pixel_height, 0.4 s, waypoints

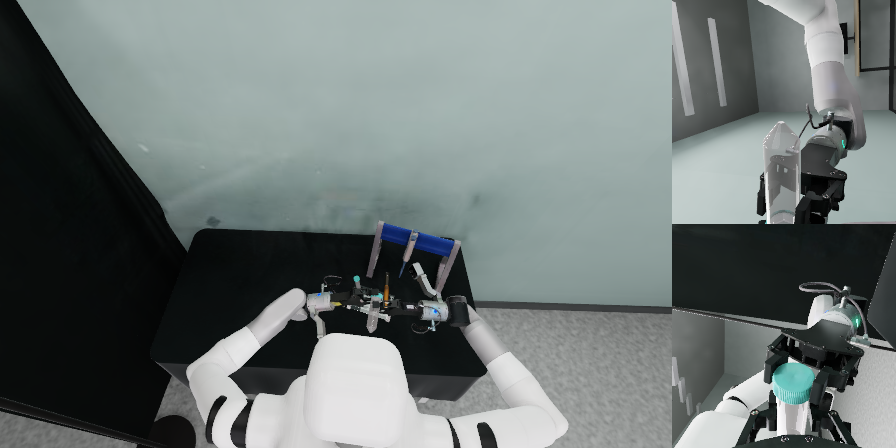R 131 908 425, -99 -13 0, -13 98 15, 28. L 129 905 460, 94 -34 -4, 34 94 3, 33. Camera 1215, 1 78 63, 100 -1 0

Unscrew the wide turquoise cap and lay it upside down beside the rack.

R376307307500500500472 L375296312509496534467
